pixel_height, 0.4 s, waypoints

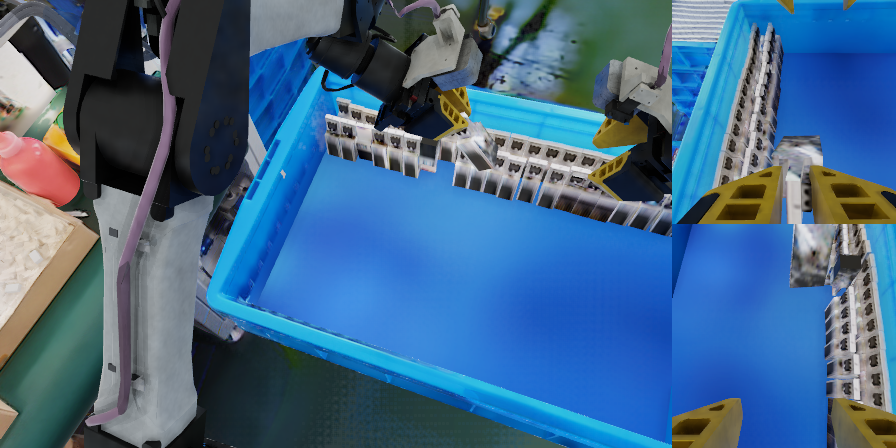R 220 510 320, -66 73 19, 31 3 95, 45. L 74 507 391, 79 58 -22, -29 2 -96, 14. Camera 745, -13 88 45, 99 14 0

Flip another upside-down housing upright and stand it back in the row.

R619153257503498502501 L452112215515502541486
